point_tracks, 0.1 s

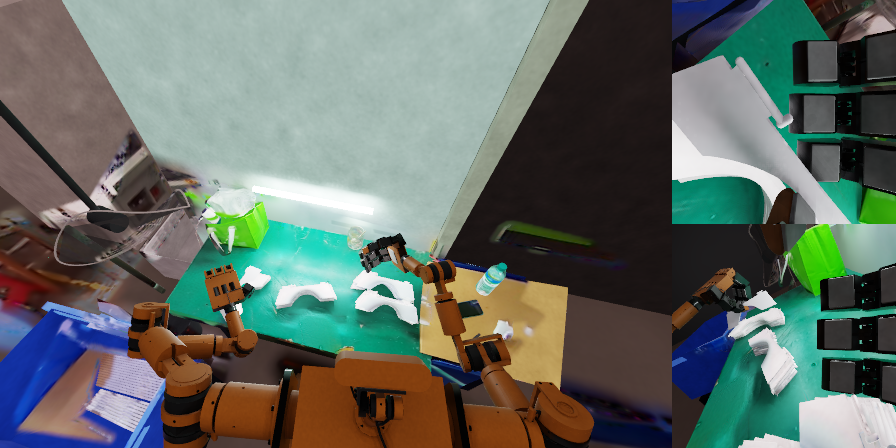R 121 128 1241, -93 26 -26, 4 -62 -78, 46, tips -134 -53 131, -145 -104 130, -123 -133 129, -101 -159 116. L -431 278 1255, -8 60 80, -95 -28 12, 11, tips -135 67 121, -114 86 115, -86 107 112, -62 130 103. Camera 1258, 1 -63 -78
0: (389.5, 246.1, 1.272)
1: (363.6, 258.2, 1.266)
2: (365.5, 249.8, 1.215)
3: (-0.134, -0.053, 0.131)
4: (-0.145, -0.104, 0.130)
5: (-0.123, -0.133, 0.129)
6: (-0.101, -0.159, 0.116)
10: (229.6, 276.2, 1.159)
11: (232.1, 287.7, 1.256)
12: (238.8, 290.0, 1.253)
13: (-0.135, 0.067, 0.121)
14: (-0.114, 0.086, 0.115)
15: (-0.086, 0.107, 0.112)
16: (-0.062, 0.130, 0.103)

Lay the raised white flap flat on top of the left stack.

0: (389.5, 246.1, 1.272)
1: (363.6, 258.2, 1.266)
2: (365.4, 249.9, 1.215)
10: (232.0, 275.3, 1.155)
11: (233.7, 287.7, 1.250)
12: (240.2, 290.0, 1.246)
14: (-0.114, 0.086, 0.116)
